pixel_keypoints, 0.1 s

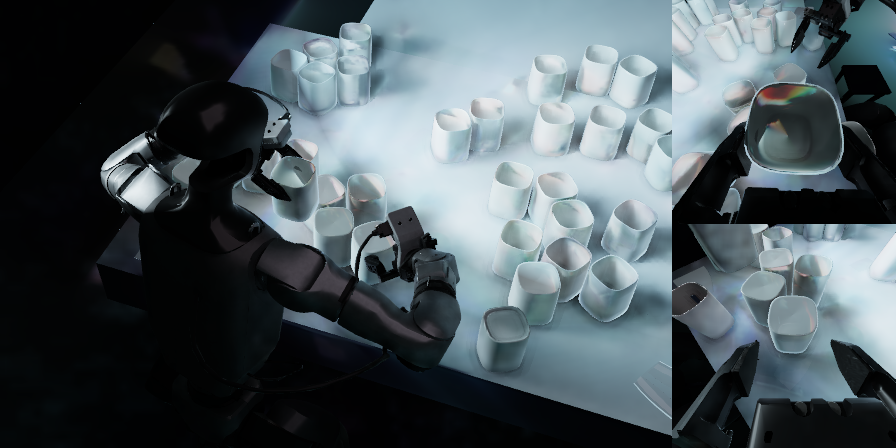R 93 49 1467, -36 -13 92, 90 -31 31, 79. L -73 -74 1498, 76 61 24, -36 69 -62, 71. Camera 1220, 0 -68 -74

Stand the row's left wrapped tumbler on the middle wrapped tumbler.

R585561500527558500579528501 L416374495463455503474427487
